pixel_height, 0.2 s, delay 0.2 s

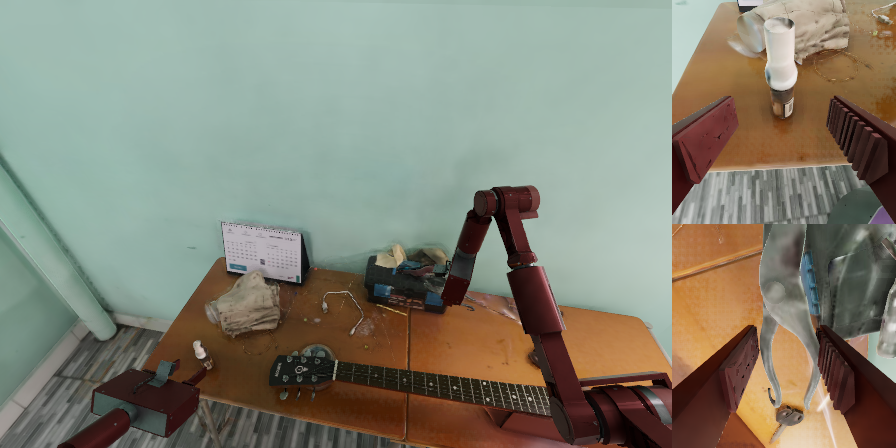R 288 650 508, 2 100 6, 44 -6 90, 37. L -329 705 342, 21 60 78, 97 0 -25, 60. Base. Camera 781, 0 64 77, 100 0 0

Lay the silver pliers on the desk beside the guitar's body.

R454303127498503499493 L188370076500500500499 B500500498
